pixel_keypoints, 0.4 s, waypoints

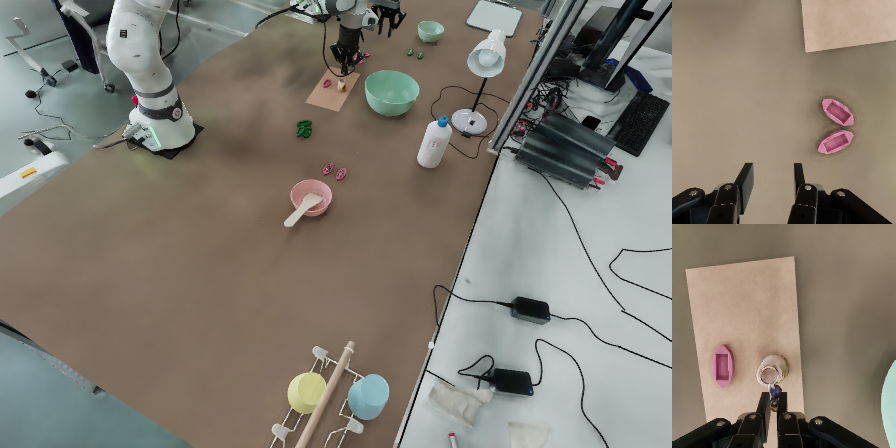R 34 -578 1363, -10 56 82, 92 37 -15, 11. L 198 -774 1463, -6 57 82, -90 -39 20, 37. Camera 883, 6 -57 -82

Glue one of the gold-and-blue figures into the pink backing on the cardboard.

R510231516505276514510278515 L554168499543212499554217500
